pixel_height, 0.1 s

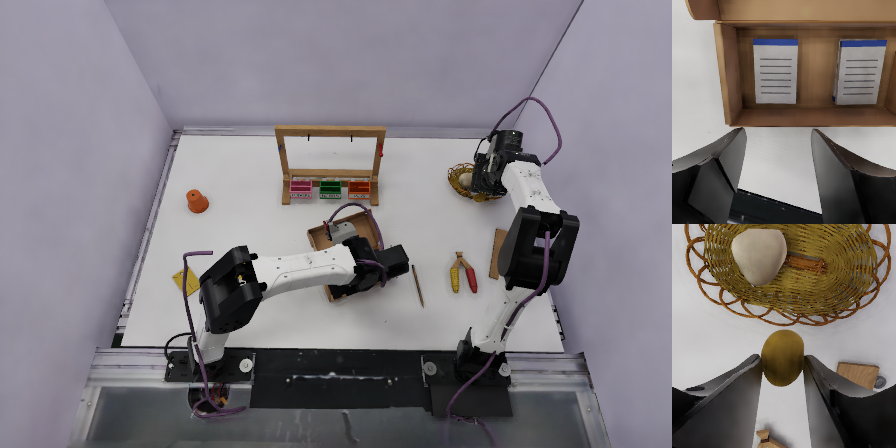R 413 864 604, 15 86 49, 97 -4 -22, 32. L 34 884 339, -18 87 46, 93 0 37, 56. Camera 974, 1 87 50, 100 -1 0

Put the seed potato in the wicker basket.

R486179115503501504489 L346282088500500500501
